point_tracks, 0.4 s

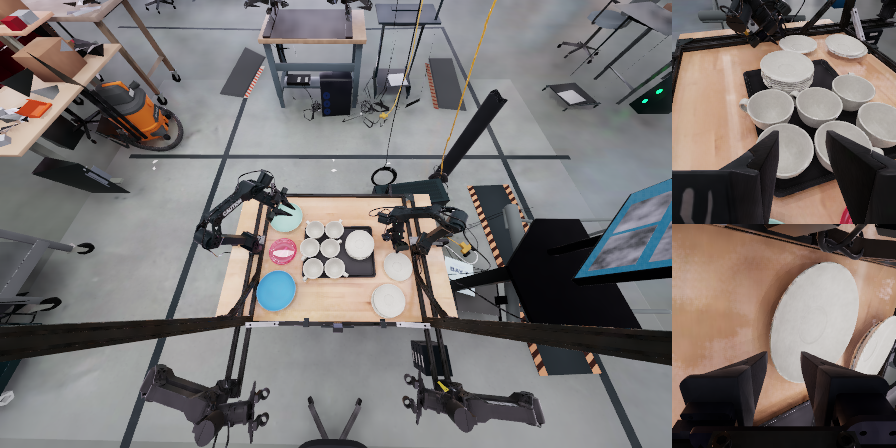R 330 142 1034, 8 87 50, 9 49 -87, 30. L -217 -60 920, 84 44 31, -30 86 -40, 32. Camera 1055, 0 -41 -91
0: (397.8, 231.3, 0.975)
1: (394.4, 247.0, 1.056)
2: (397.7, 252.6, 1.012)
10: (268.3, 199.8, 0.882)
11: (289.5, 216.1, 0.909)
12: (293.7, 207.3, 0.930)

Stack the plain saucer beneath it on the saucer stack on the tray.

0: (396.7, 234.2, 0.994)
1: (393.2, 249.4, 1.076)
2: (396.6, 254.9, 1.032)
10: (268.3, 199.8, 0.882)
11: (289.5, 216.2, 0.909)
12: (293.7, 207.3, 0.931)
